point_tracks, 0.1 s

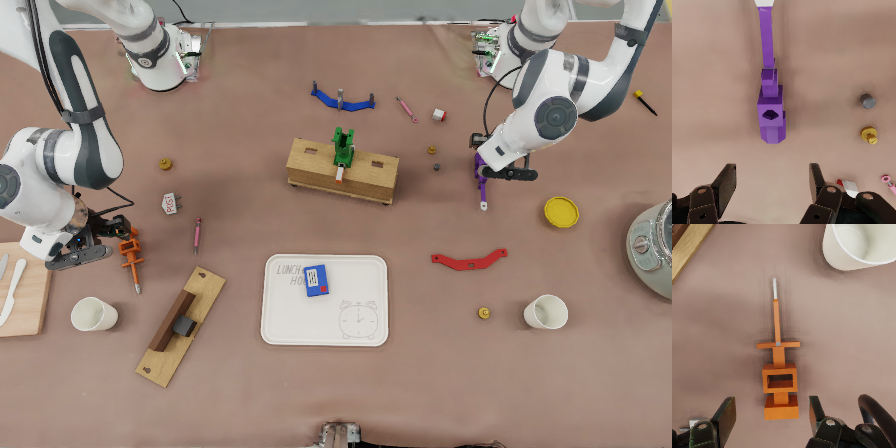R -531 37 996, 0 28 96, -95 29 -8, 59. L 387 -195 1054, 6 -4 100, -100 -7 5, 60. Camera 1050, -2 -33 -94
0: (82.8, 225.7, 0.881)
1: (128.9, 234.5, 1.000)
2: (95.6, 244.4, 0.993)
10: (506.7, 138.4, 0.935)
11: (474.0, 145.2, 1.057)
12: (506.3, 147.3, 1.052)

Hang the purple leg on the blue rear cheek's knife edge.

0: (82.8, 225.6, 0.881)
1: (129.0, 234.4, 1.000)
2: (95.5, 244.4, 0.993)
10: (512.0, 143.0, 0.931)
11: (478.8, 146.9, 1.052)
12: (511.0, 149.6, 1.048)
